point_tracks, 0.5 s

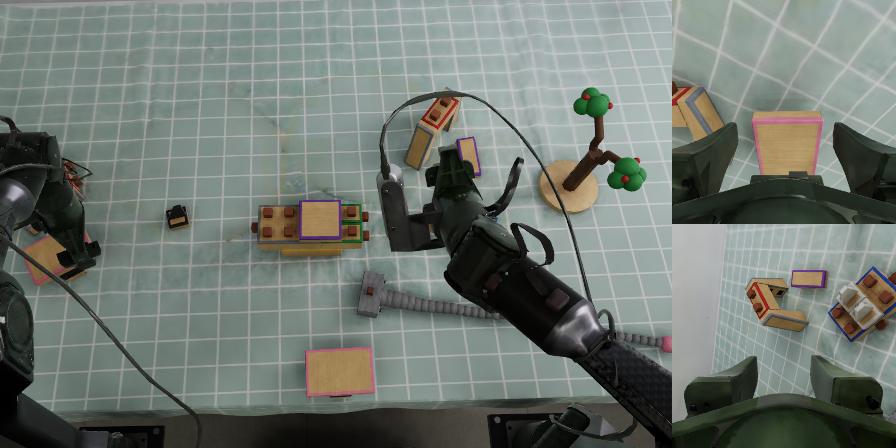R 141 -49 729, 1 -39 92, 22 90 38, 46. L -399 20 857, -15 45 88, 50 80 -32, 89. Camera 856, 0 -38 -93
0: (463.6, 222.6, 0.618)
1: (441.2, 162.6, 0.716)
2: (448.6, 209.5, 0.741)
10: (51.0, 198.9, 0.751)
11: (87.6, 266.5, 0.839)
12: (62.3, 209.0, 0.874)

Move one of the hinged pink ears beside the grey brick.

0: (463.7, 222.5, 0.618)
1: (441.1, 162.7, 0.716)
2: (448.6, 209.6, 0.741)
10: (54.2, 206.7, 0.766)
11: (90.1, 272.9, 0.854)
12: (64.3, 216.1, 0.889)
